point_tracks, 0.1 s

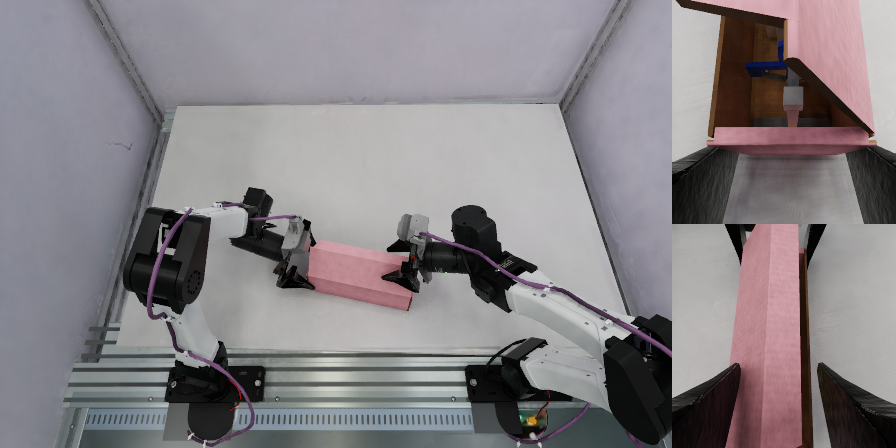R 106 78 891, -90 0 43, 21 -87 44, 58. L -45 101 994, 91 36 20, -23 85 -48, 78. Camera 946, -4 -50 -87
0: (449.3, 265.4, 0.839)
1: (385.7, 280.7, 0.874)
2: (392.0, 245.3, 0.908)
10: (265.4, 250.4, 0.970)
11: (310.1, 289.1, 0.971)
12: (321.1, 250.0, 1.018)

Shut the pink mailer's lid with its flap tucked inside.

0: (450.0, 260.1, 0.846)
1: (386.6, 274.2, 0.882)
2: (393.5, 239.1, 0.914)
10: (265.4, 250.3, 0.970)
11: (310.7, 286.9, 0.973)
12: (320.6, 251.9, 1.015)
